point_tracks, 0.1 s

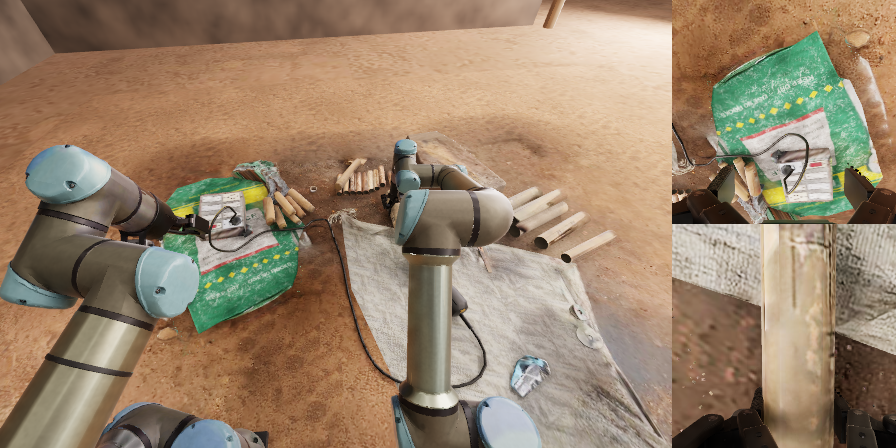R 249 -49 1247, 4 68 73, -100 7 -2, 52. L -338 25 665, -2 28 96, -100 5 -4, 87. Camera 906, -4 -69 -73
0: (399.6, 190.0, 1.159)
1: (404.8, 211.5, 1.247)
2: (387.5, 212.7, 1.246)
10: (152.3, 219.3, 0.549)
11: (158.1, 236.5, 0.663)
12: (207.6, 234.0, 0.667)

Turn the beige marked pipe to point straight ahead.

0: (399.5, 190.5, 1.161)
1: (399.9, 212.3, 1.249)
2: (392.3, 212.8, 1.249)
